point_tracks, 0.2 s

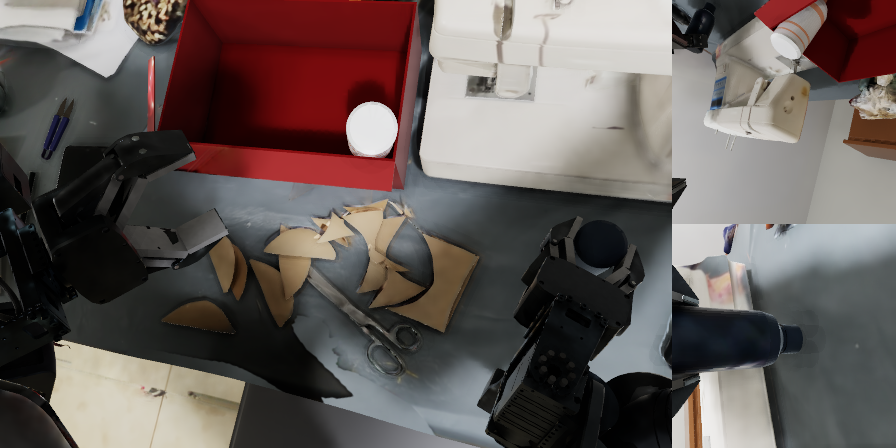R 264 21 573, 54 -56 63, -83 -49 27, 50. L -99 -31 448, 85 -47 24, -9 -57 -82, 90. Camera 713, -18 -23 -96
0: (564.2, 324.7, 0.497)
1: (631.4, 262.6, 0.563)
2: (565.4, 228.1, 0.582)
10: (63.7, 257.6, 0.420)
11: (190.0, 135.8, 0.403)
12: (227.4, 223.6, 0.493)

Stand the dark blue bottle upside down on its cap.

0: (561.6, 324.9, 0.500)
1: (623.0, 260.4, 0.568)
2: (569.1, 231.9, 0.584)
10: (63.7, 257.3, 0.420)
11: (189.9, 135.6, 0.403)
12: (227.5, 223.4, 0.493)
